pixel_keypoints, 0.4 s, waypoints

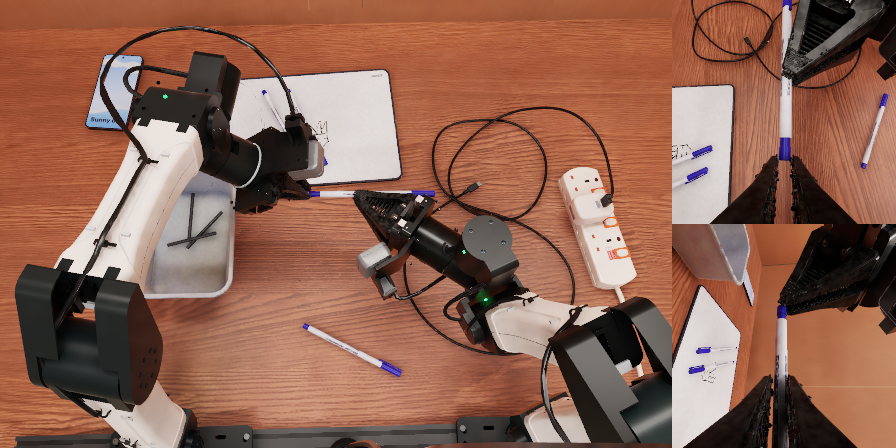R 38 -33 792, -81 -52 25, -2 -42 -91, 8. L -44 -45 789, 68 28 67, -2 93 -37, 7. Camera 905, 0 -35 -93

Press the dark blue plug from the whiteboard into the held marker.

R597541499518485492518475499 L412410490484469484485447482
